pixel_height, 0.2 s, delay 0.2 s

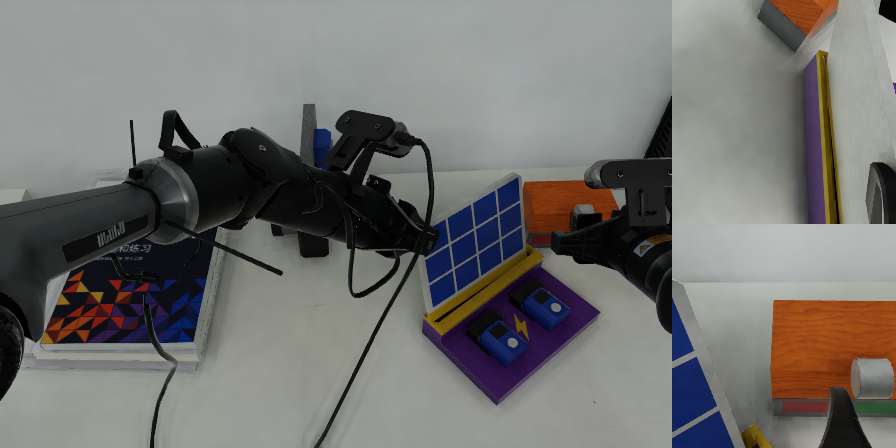R 276 483 437, 0 50 87, 100 0 0, 40. L 70 442 386, 72 64 25, 57 -36 -74, 6. Camera 581, -3 74 67, 100 4 0

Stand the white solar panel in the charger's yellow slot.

R597219098500500500501 L429232138500501500494
